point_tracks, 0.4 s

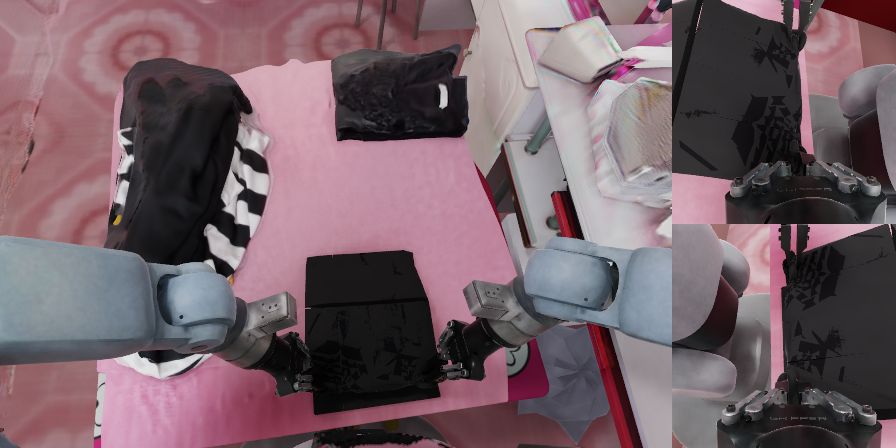R 145 249 735, -45 62 64, -9 -74 66, 9. L -20 259 728, 49 55 68, 10 74 -67, 9. Camera 851, 0 -42 -91
0: (473.3, 344.2, 0.658)
1: (427.5, 386.4, 0.725)
2: (423.6, 369.0, 0.744)
10: (280.7, 359.1, 0.647)
11: (324.5, 393.9, 0.719)
12: (323.1, 376.2, 0.738)

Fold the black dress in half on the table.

0: (471.4, 348.0, 0.669)
1: (426.1, 386.3, 0.740)
2: (423.5, 374.5, 0.753)
10: (281.4, 363.5, 0.657)
11: (323.8, 394.5, 0.732)
12: (322.9, 382.5, 0.745)
